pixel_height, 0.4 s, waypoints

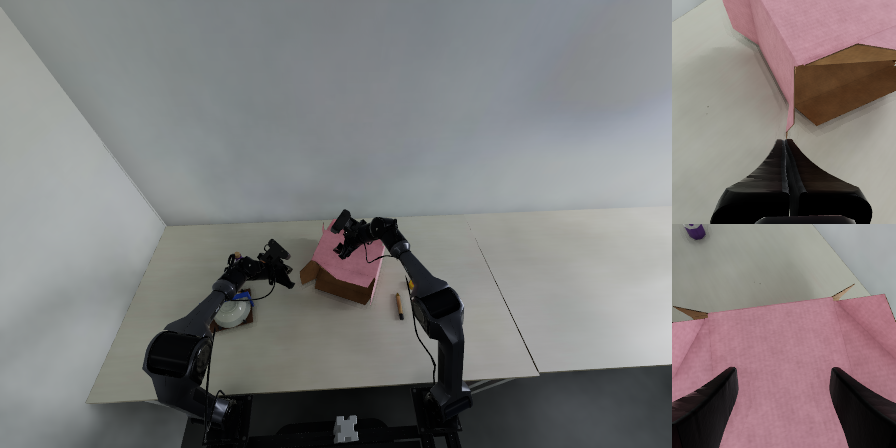R 35 780 558, -50 80 33, 48 -6 87, 69. L -151 817 466, 43 79 44, 72 0 -69, 0. Camera 987, 1 77 64, 100 -2 0

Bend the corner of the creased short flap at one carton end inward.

R351249160487506492501
